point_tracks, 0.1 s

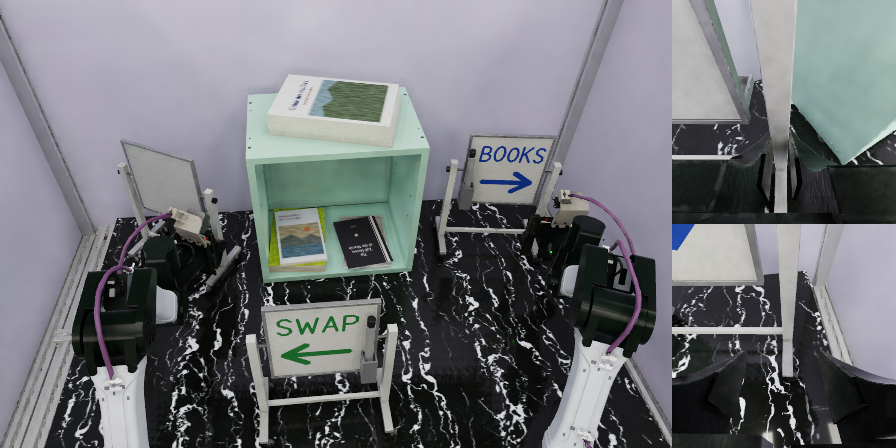R 468 25 1187, 3 -50 86, 100 4 -2, 77. L -257 41 1165, 41 -59 70, 91 28 -30, 15. Camera 926, 0 -73 -68
0: (559.9, 265.3, 1.084)
1: (520.7, 234.3, 1.188)
2: (563.8, 236.0, 1.186)
10: (188.2, 278.3, 1.082)
11: (227.6, 244.9, 1.160)
12: (214.1, 240.3, 1.170)

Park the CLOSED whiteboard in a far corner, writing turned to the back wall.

0: (557.4, 256.0, 1.109)
1: (520.4, 222.6, 1.208)
2: (562.6, 223.8, 1.205)
10: (198.1, 268.3, 1.102)
11: (222.6, 232.1, 1.190)
12: (214.2, 231.1, 1.193)
